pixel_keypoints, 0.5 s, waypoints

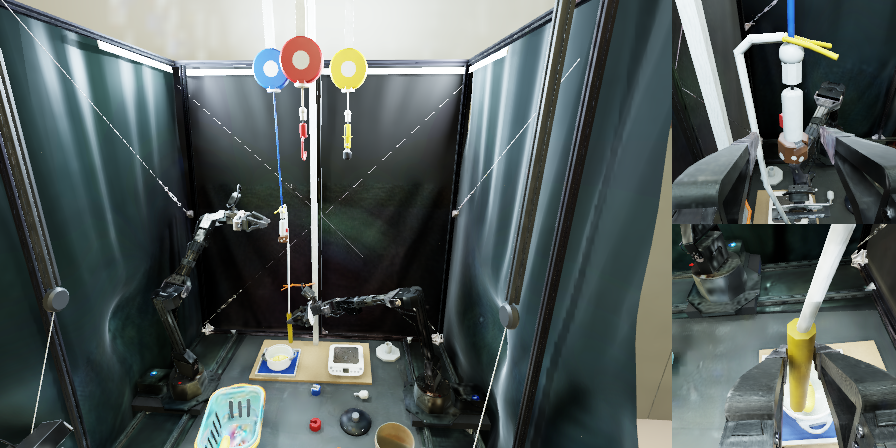R -199 409 1375, -95 29 11, 4 -22 97, 18. L -279 -5 1287, 100 2 2, 1 28 -96, 49. Camera 1026, 1 -96 -28

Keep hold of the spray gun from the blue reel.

R480632500453645506454642494 L415495516440502504445496495
